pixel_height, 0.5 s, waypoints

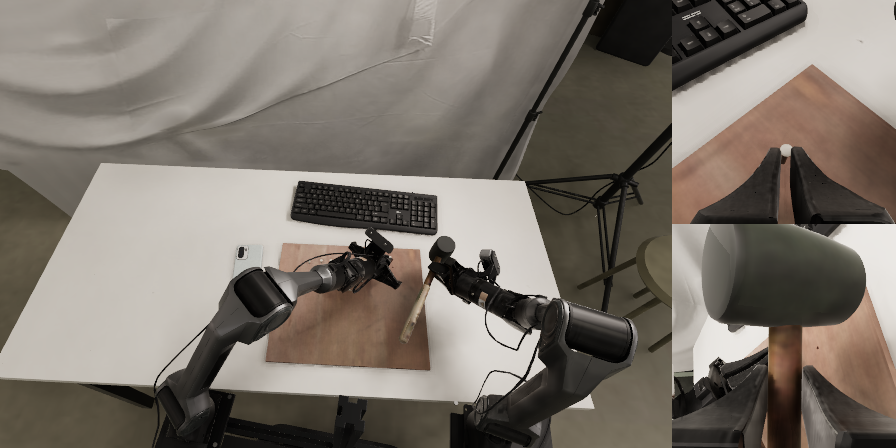R 256 830 426, -58 46 67, 46 87 -19, 19. L 146 894 486, 56 65 51, 68 -2 -73, 6. Camera 946, 1 83 56, 100 -1 0

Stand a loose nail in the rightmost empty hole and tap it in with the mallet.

R436269120501500503481 L391261047507503497494
